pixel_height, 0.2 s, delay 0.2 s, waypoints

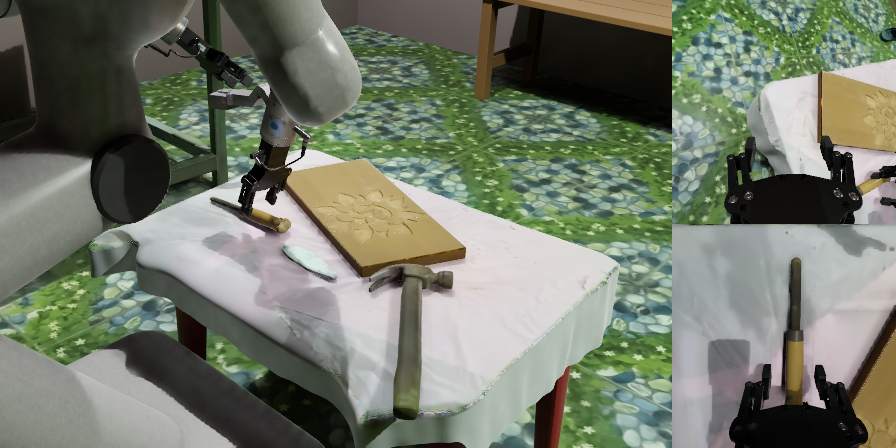R -121 612 1208, -25 94 22, 66 0 75, 47. L -180 495 1473, 71 69 14, 47 -31 -83, 69. Camera 657, 0 48 88, 100 -1 0

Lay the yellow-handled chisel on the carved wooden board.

R261202041500500500501 L237080161502499500500
